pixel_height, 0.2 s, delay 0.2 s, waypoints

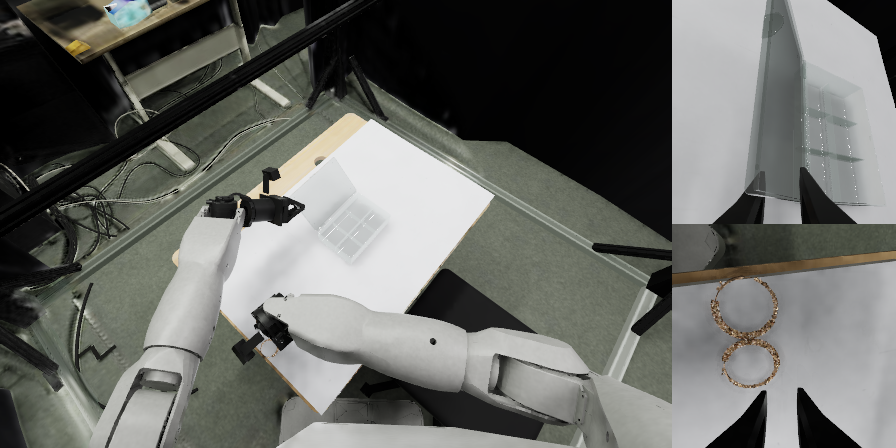R -138 810 172, -16 98 12, -66 -19 72, 19. L -100 760 473, 74 53 41, 67 -52 -54, 21. Base. Camera 865, 0 87 48, 100 0 0

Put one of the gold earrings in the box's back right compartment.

R277328045501495496502 L298207105501500501501 B500500500
